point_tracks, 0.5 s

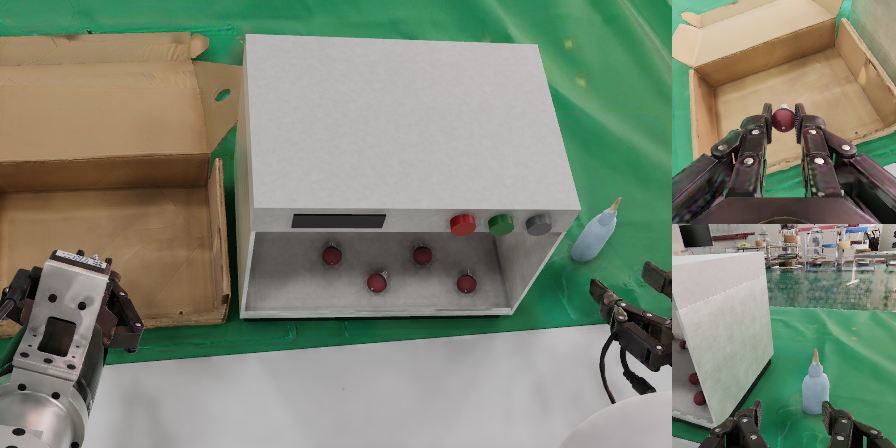R 296 61 974, -45 -47 76, 89 -23 39, 63. L -223 43 861, -7 -38 92, 94 28 19, 19. Camera 886, 14 -54 -83
0: (712.7, 350.4, 0.883)
1: (592.8, 294.3, 0.958)
2: (655.6, 273.4, 0.990)
10: (65.4, 335.5, 0.750)
11: (111.7, 277.2, 0.864)
12: (69.2, 265.5, 0.857)

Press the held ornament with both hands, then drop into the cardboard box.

0: (705.4, 335.5, 0.902)
1: (595.0, 276.3, 0.985)
2: (665.8, 260.5, 1.011)
10: (71.9, 315.9, 0.787)
11: (102.7, 261.4, 0.901)
12: (75.2, 255.4, 0.895)
